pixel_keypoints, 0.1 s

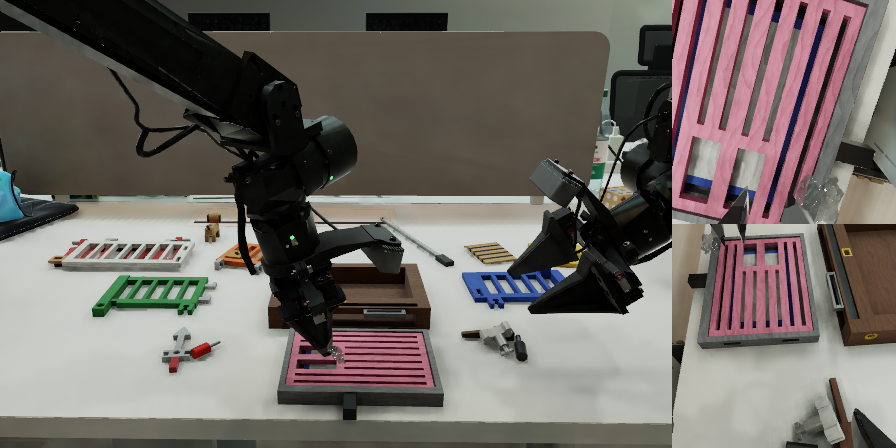R 198 65 581, -82 52 24, 8 -31 95, 90. L -15 117 565, 26 90 35, 23 29 -93, 19. Camera 343, 0 -95 -32

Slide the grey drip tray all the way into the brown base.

R801503500 L468516435499691468479667453
